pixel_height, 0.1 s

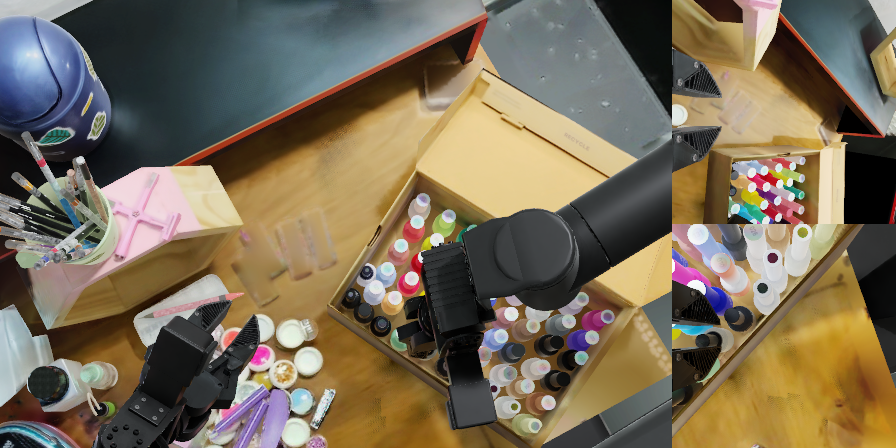R 115 1140 86, 2 99 -13, -98 0 -17, 20. L -109 985 102, 35 71 61, 86 1 -51, 29. Camera 1203, 0 98 21, 100 0 0

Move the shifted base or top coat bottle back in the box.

R429348063500500500507 L235321219500500500499
